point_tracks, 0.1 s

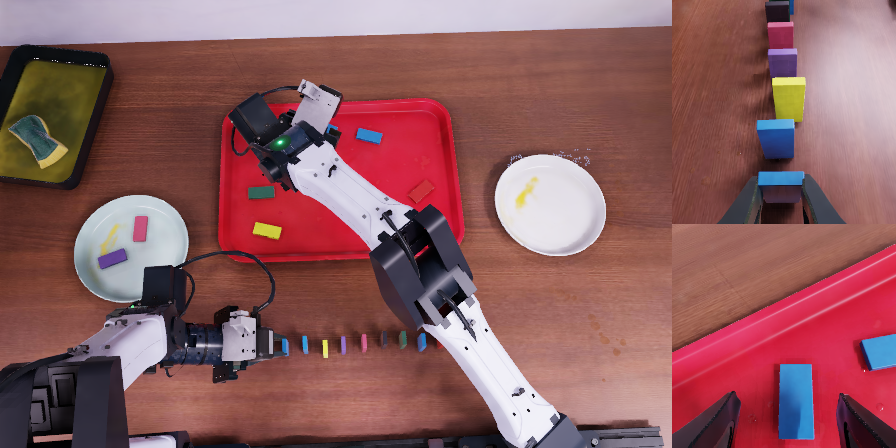R -26 -162 984, 31 -39 87, 90 42 -13, 45. L -87 183 851, 85 13 50, 5 94 -34, 19. Camera 902, 0 -36 -93
0: (295.6, 149.3, 0.880)
1: (304.4, 122.5, 0.988)
2: (338.1, 137.6, 0.980)
10: (199.2, 344.1, 0.790)
11: (277.7, 359.9, 0.844)
12: (277.3, 333.1, 0.857)

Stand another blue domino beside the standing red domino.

0: (296.0, 150.3, 0.882)
1: (304.7, 123.7, 0.990)
2: (338.6, 139.2, 0.982)
10: (198.9, 342.9, 0.789)
11: (277.7, 355.6, 0.844)
12: (277.3, 332.9, 0.855)
